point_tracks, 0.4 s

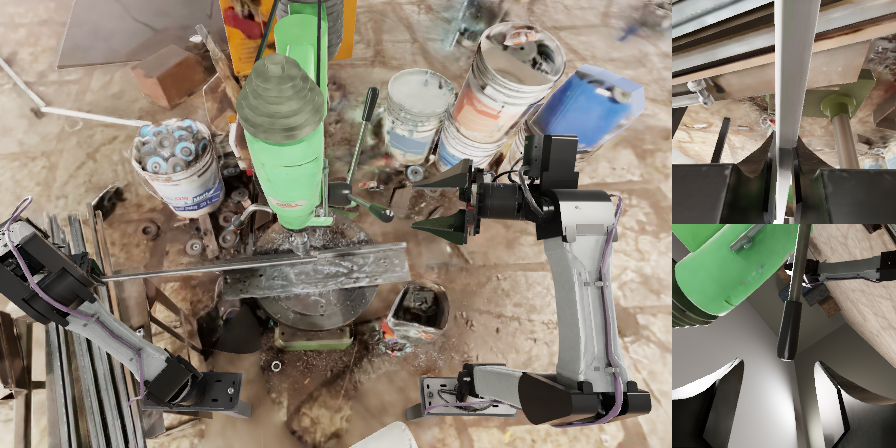R 132 -30 582, -94 -7 34, 6 93 36, 60. L -614 150 965, 1 53 85, -15 -84 52, 10. Camera 933, 2 -51 -86
0: (504.2, 209.0, 0.541)
1: (421.0, 179.9, 0.567)
2: (420.1, 228.4, 0.597)
10: (71.5, 261.0, 0.863)
11: (100.7, 276.4, 0.973)
12: (98.6, 286.9, 0.957)

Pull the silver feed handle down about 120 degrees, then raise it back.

0: (476.5, 204.1, 0.549)
1: (393.5, 189.6, 0.578)
2: (397.7, 227.2, 0.599)
10: (75.1, 264.5, 0.875)
11: (104.4, 280.0, 0.983)
12: (103.0, 287.1, 0.973)
